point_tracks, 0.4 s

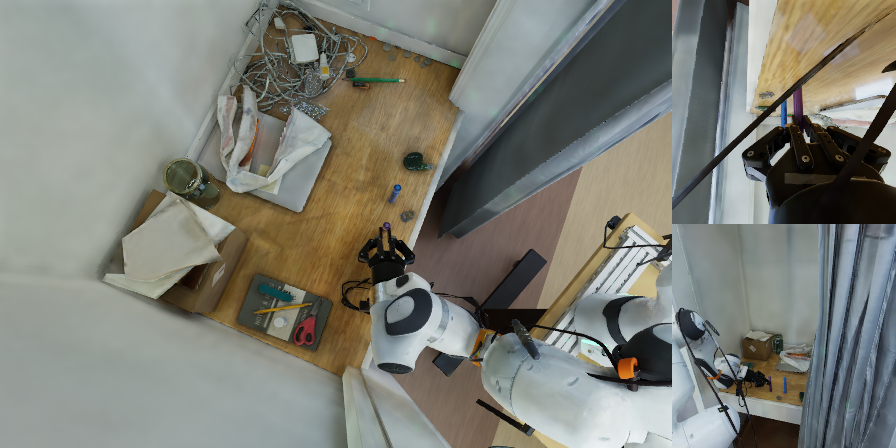R 120 21 1043, 3 -75 66, -100 -3 1, 16. Camera 1102, 0 -20 -98
0: (387.5, 273.2, 0.964)
1: (392.3, 232.9, 1.043)
2: (377.5, 232.4, 1.043)

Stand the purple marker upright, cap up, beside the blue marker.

0: (388.2, 274.1, 0.966)
1: (398.2, 234.0, 1.045)
2: (373.0, 233.2, 1.045)
